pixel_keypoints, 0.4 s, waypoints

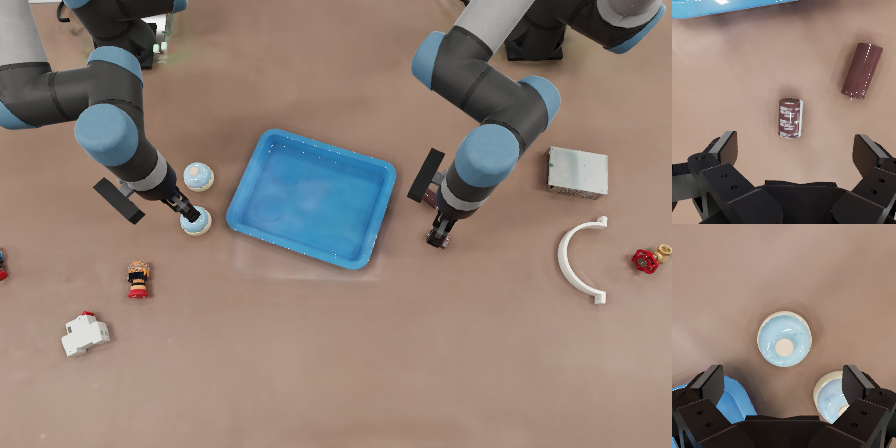R -320 -42 886, 2 31 95, -76 -62 21, 85. L 212 -10 861, 2 30 95, 48 -84 25, 85. Camera 949, -1 -30 -95

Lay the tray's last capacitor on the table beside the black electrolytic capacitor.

R319434499362494498325444500 L621459497616462497597524498
